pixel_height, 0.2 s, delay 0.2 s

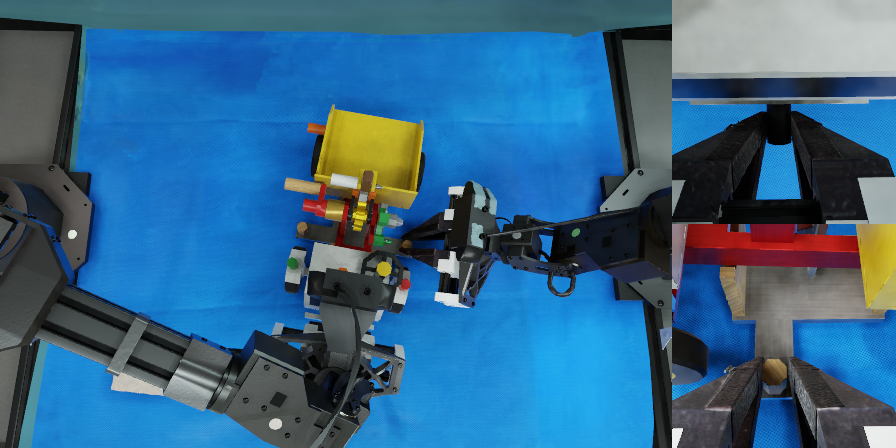R 107 629 117, -79 59 14, 18 1 98, 13. L 9 612 -1, 5 92 39, 98 2 -18, 13. Camera 657, 1 97 23, 100 -1 0

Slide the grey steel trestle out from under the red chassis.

R408245028500500500487 L340320096481499501487
